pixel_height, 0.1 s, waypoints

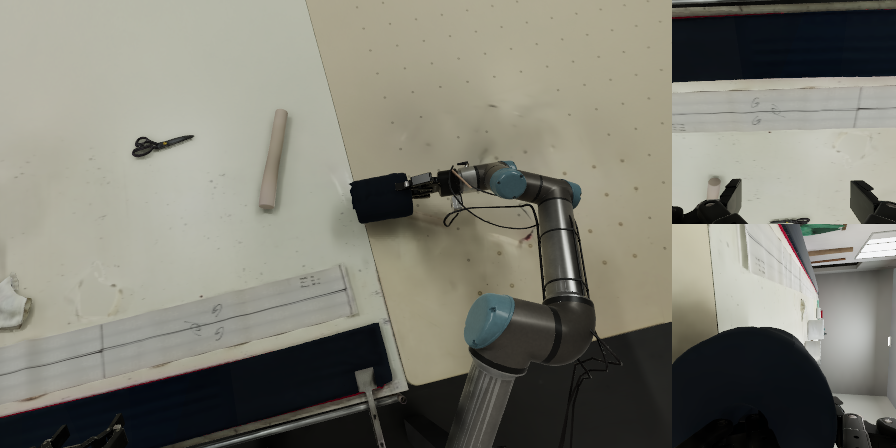R 214 1049 437, -97 21 -9, -21 -98 -2, 48. L -393 744 -126, -7 88 48, -98 3 -19, 87. Camera 1175, 3 95 30, 100 -3 0

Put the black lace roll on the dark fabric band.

R396209173500493507458
